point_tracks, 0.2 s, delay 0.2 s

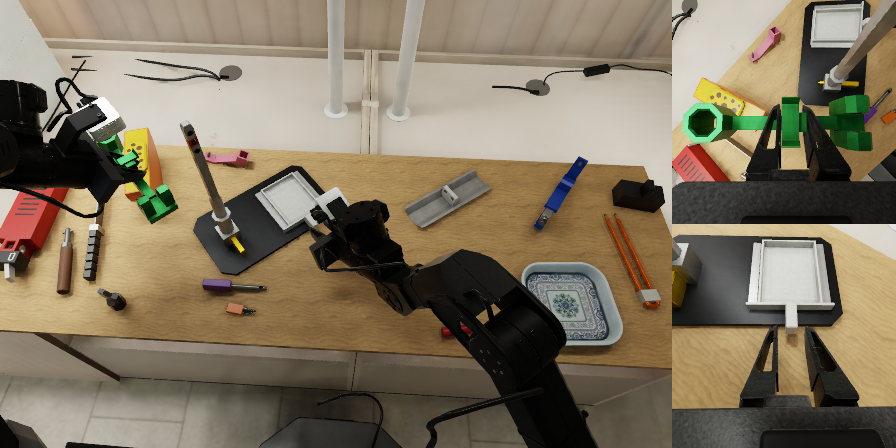R -28 7 818, -52 -32 79, 80 -51 31, 22. L -305 -83 680, 42 -7 90, 66 71 -25, 18. Camera 774, 0 -53 -85
0: (357.1, 252.4, 0.722)
1: (311.1, 234.1, 0.811)
2: (329.9, 222.1, 0.824)
10: (57.7, 164.9, 0.572)
11: (142.2, 177.6, 0.676)
12: (128.5, 160.6, 0.685)

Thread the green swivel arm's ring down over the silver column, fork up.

0: (356.9, 252.4, 0.722)
1: (310.8, 234.2, 0.811)
2: (330.0, 222.0, 0.824)
10: (52.8, 122.8, 0.487)
11: (148.8, 135.6, 0.591)
12: (138.7, 123.0, 0.596)
